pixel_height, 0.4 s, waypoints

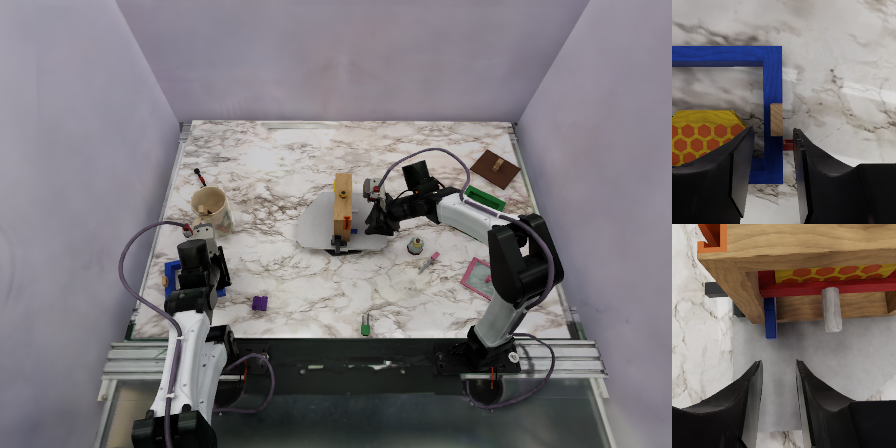R 92 865 489, -85 53 5, 6 1 100, 28. L -302 895 364, -17 70 69, 97 0 25, 31. Camera 951, 1 87 50, 100 -1 0

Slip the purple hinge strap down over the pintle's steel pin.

R381224176501495498508 L216273057500500500501
